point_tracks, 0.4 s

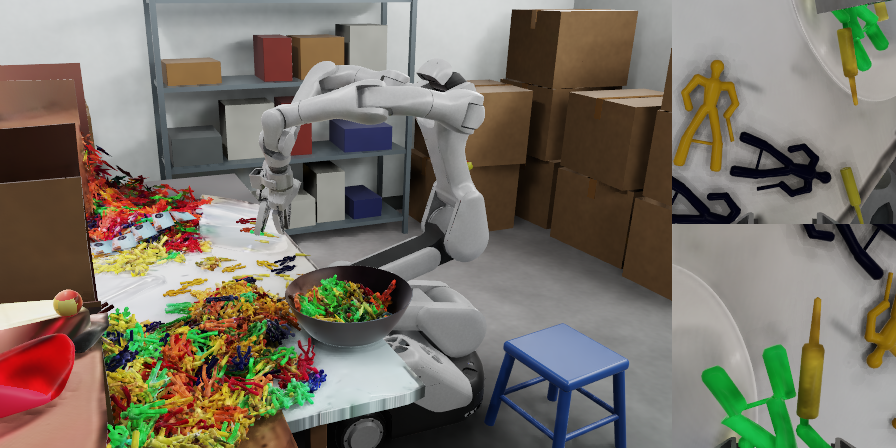R -260 22 2127, -26 96 7, -12 4 -99, 38. L -166 13 1987, 1 74 67, 43 -61 66, 23. Camera 833, 0 -94 -34
0: (268.4, 196.2, 2.118)
1: (261.5, 230.0, 2.156)
2: (257.4, 230.8, 2.098)
10: (281.1, 199.1, 1.907)
11: (286.9, 223.9, 2.002)
12: (280.4, 232.2, 1.973)

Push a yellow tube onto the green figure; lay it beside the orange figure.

0: (258.4, 195.9, 2.147)
1: (255.5, 226.0, 2.211)
2: (252.8, 230.9, 2.162)
10: (284.4, 188.7, 1.907)
11: (290.0, 219.1, 1.986)
12: (282.2, 225.5, 1.954)
